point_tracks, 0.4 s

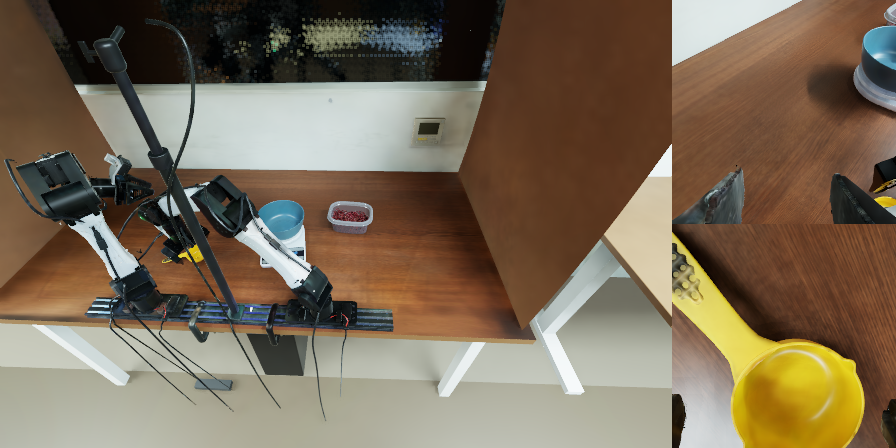R -488 92 1041, -5 55 83, 54 -69 49, 89. L -600 -113 979, 73 -8 68, 61 53 -59, 45. Camera 817, -2 -72 -69
0: (178.1, 232.5, 0.941)
1: (178.9, 263.4, 1.014)
2: (203.7, 239.8, 1.067)
10: (100.1, 188.3, 0.897)
11: (149.9, 193.2, 0.960)
12: (144.8, 183.8, 0.998)

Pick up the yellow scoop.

0: (182.7, 234.0, 0.958)
1: (183.4, 264.6, 1.030)
2: (207.4, 241.7, 1.083)
10: (100.1, 188.3, 0.897)
11: (149.9, 193.2, 0.960)
12: (144.9, 183.8, 0.998)
